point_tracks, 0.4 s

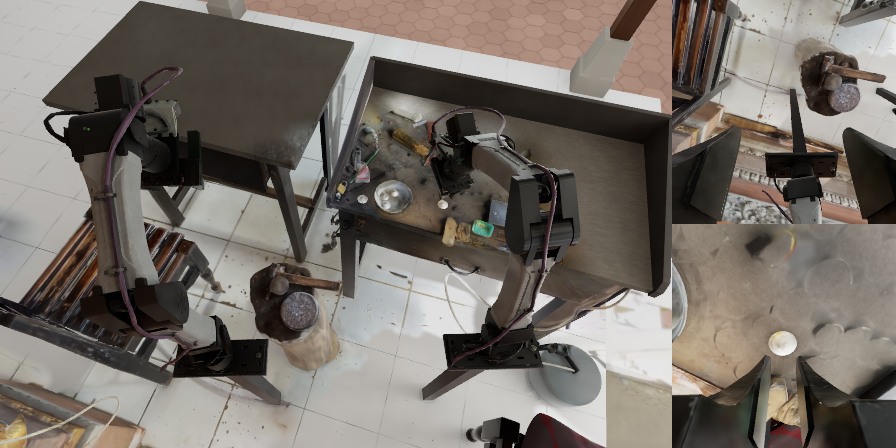R 294 -83 1057, -8 17 98, 95 -27 12, 22. L -313 -80 777, 3 3 100, 100 -2 -3, 87. Camera 929, -2 -50 -87
0: (462.9, 180.7, 0.939)
1: (438.2, 195.2, 1.054)
2: (452.4, 191.1, 1.059)
10: (147.0, 174.5, 0.657)
11: (204.6, 183.0, 0.775)
12: (151.1, 184.4, 0.778)

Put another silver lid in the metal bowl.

0: (460.0, 186.6, 0.963)
1: (436.2, 201.6, 1.077)
2: (450.3, 197.5, 1.082)
